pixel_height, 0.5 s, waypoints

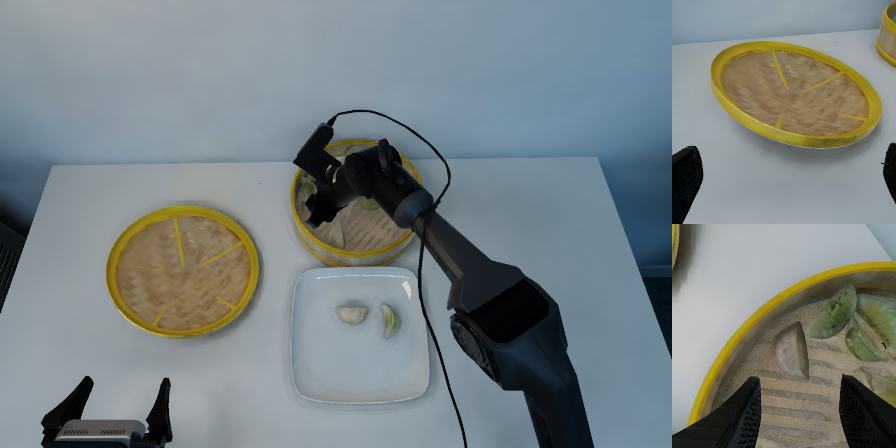R -31 680 407, -35 89 30, 54 -6 84, 43. L -292 625 75, -1 36 93, 100 6 -1, 99. Camera 773, 0 89 46, 100 0 0

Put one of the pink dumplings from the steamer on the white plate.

R313208041501500500499
